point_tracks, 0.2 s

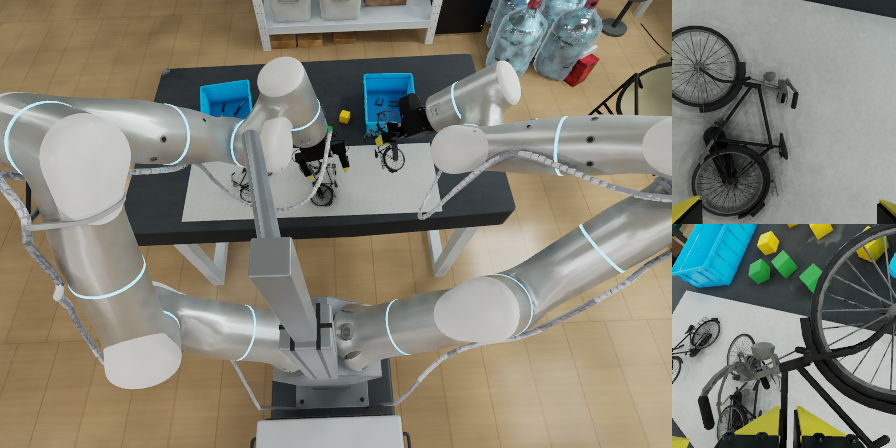R 125 -234 1060, -70 13 70, 69 -14 71, 3. L -20 -150 1057, 24 32 92, 97 -19 -18, 83. Camera 1000, -2 -45 -89
0: (415.4, 129.2, 0.975)
1: (377.2, 142.1, 1.051)
2: (382.1, 142.3, 1.068)
10: (316.8, 150.1, 0.946)
11: (346.4, 167.4, 1.047)
12: (311.5, 175.1, 1.066)

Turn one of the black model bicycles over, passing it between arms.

0: (414.0, 132.5, 0.991)
1: (381.8, 147.7, 1.083)
2: (386.9, 148.2, 1.094)
10: (326.4, 147.8, 0.959)
11: (347.7, 168.2, 1.070)
12: (312.5, 177.1, 1.066)
